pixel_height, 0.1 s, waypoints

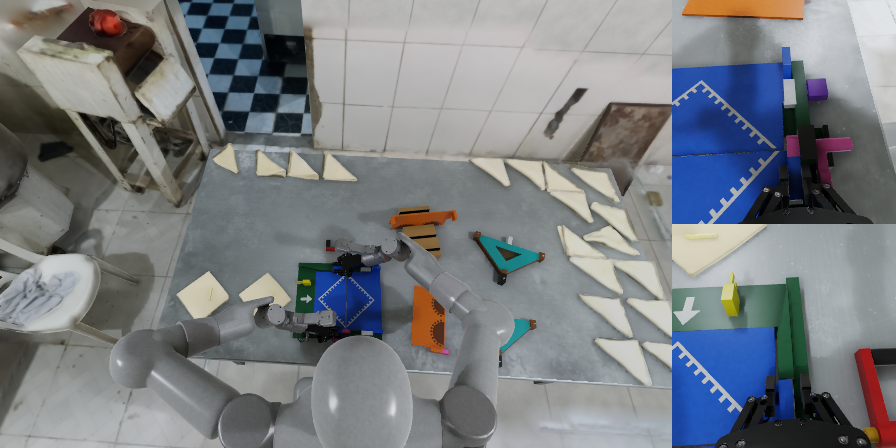R 2 1200 487, -75 66 3, 3 -1 100, 23. L 0 1199 261, 76 65 -1, -2 0 -100, 12. Camera 1227, 0 87 49, 100 0 0

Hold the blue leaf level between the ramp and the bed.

R342266045499500501502 L336331029500501499488
